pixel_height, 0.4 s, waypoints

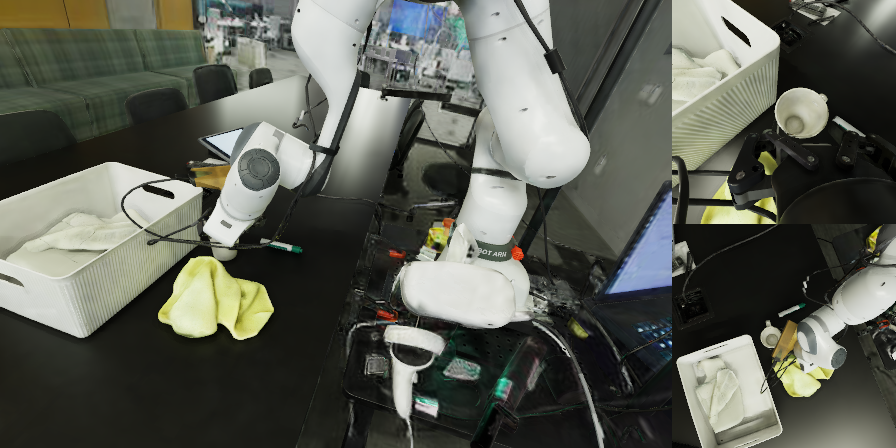R -200 490 690, -31 77 55, 87 0 49, 88. Camera 575, 8 53 85, 99 -14 0

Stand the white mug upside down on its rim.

R225232075497498498501
